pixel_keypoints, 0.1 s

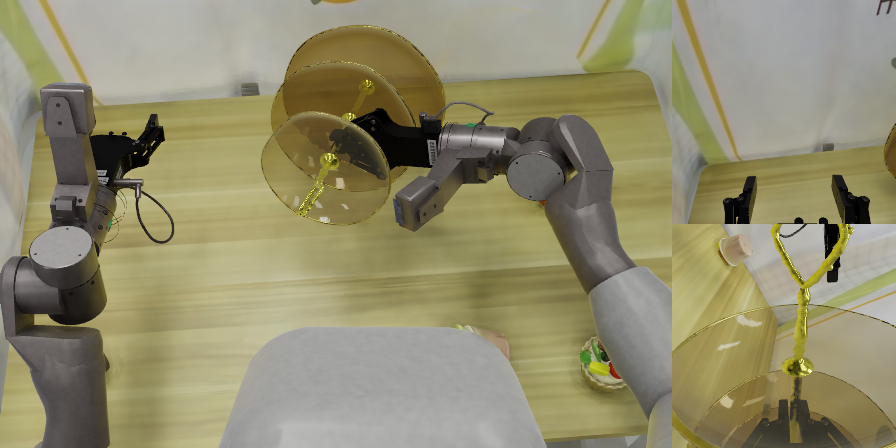R 3 -106 1071, -91 -11 39, -14 -82 -56, 8. L -262 -123 1020, 5 -67 74, 100 3 -4, 70. Camera 1047, 0 -52 -85

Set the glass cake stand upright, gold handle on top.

R602372498512370493511349500
